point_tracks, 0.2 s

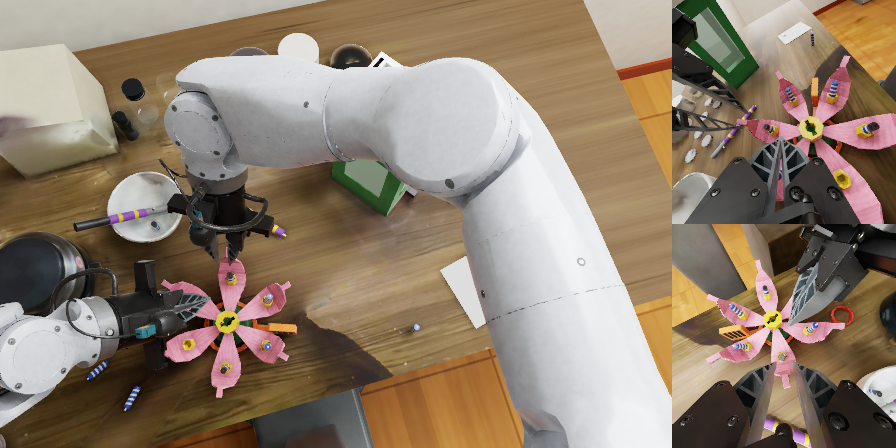R -162 49 778, -11 71 69, -97 -24 9, 18. L -195 109 779, 59 -12 80, 10 99 8, 0. Camera 870, 4 -28 -96
0: (220.6, 195.5, 0.695)
1: (235.9, 261.0, 0.777)
2: (211.3, 254.5, 0.780)
10: (126.3, 321.9, 0.683)
11: (201.7, 306.3, 0.780)
12: (200.0, 292.8, 0.779)

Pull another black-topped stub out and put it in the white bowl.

0: (220.5, 195.3, 0.696)
1: (236.4, 260.6, 0.778)
2: (211.3, 254.1, 0.781)
10: (127.6, 322.0, 0.685)
11: (202.6, 306.6, 0.782)
12: (200.9, 293.0, 0.780)
